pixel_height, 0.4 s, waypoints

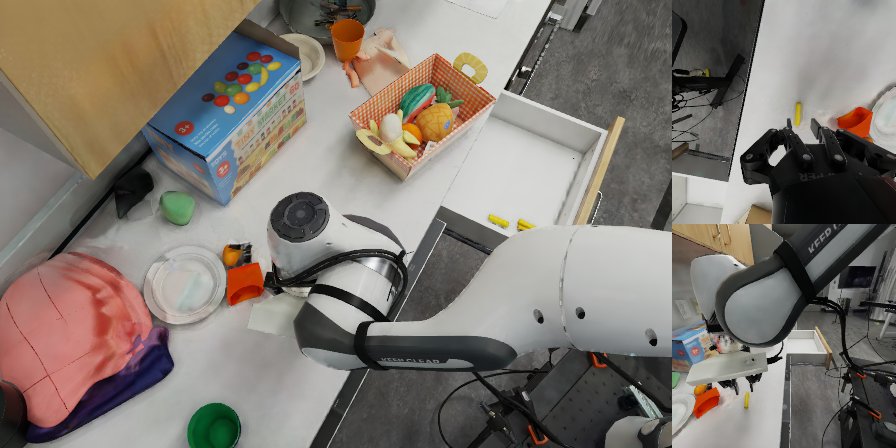R -50 844 264, -3 100 1, -98 -3 20, 40. Camera 906, 0 89 45, 100 0 0

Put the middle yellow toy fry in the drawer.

R307313012499502497501
